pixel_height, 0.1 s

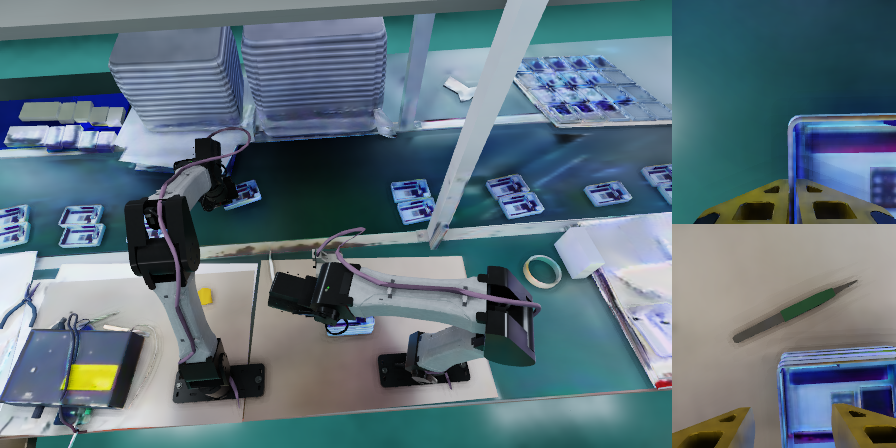R -34 743 281, -4 91 42, 100 2 4, 34. L -345 824 609, -16 91 37, 93 0 38, 2. Camera 878, -2 84 53, 100 3 0

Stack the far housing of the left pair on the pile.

R364278178502497496540 L232205104501506500498
